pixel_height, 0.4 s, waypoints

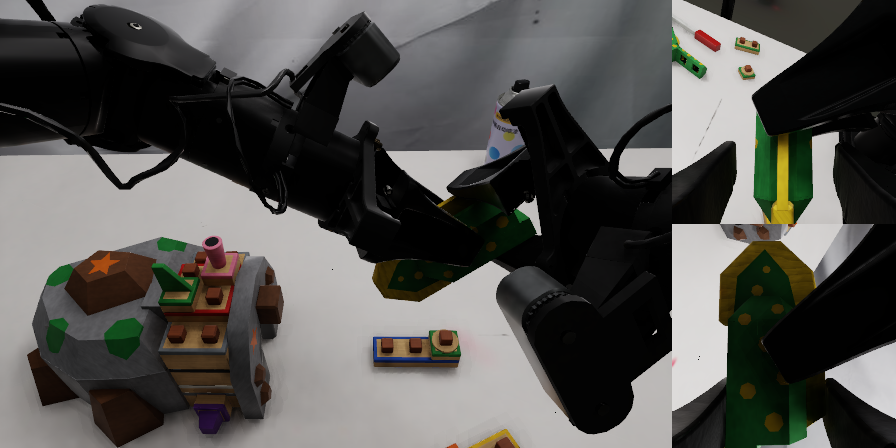R 94 211 230, -47 50 73, -48 -84 27, 49. L 63 214 227, 87 48 -7, 12 -35 -93, 55. Camera 471, -3 68 73, 100 5 0

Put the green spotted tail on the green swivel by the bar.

R486217259500500500487 L455228252501500500498
